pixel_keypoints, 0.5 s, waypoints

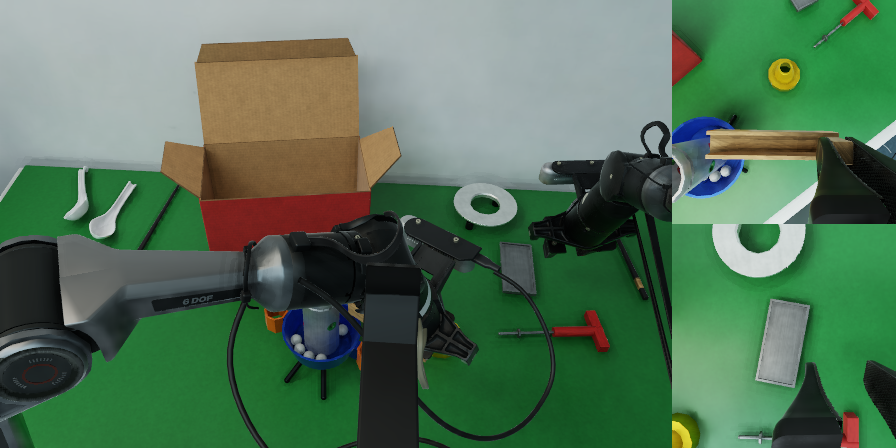R 336 34 910, -3 39 92, 100 -5 5, 41. L 101 125 696, 32 41 85, 76 43 -49, 14. Camera 752, 0 -71 -70

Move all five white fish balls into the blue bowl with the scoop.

R729445556680494551722491551 L561600449604643462589628454
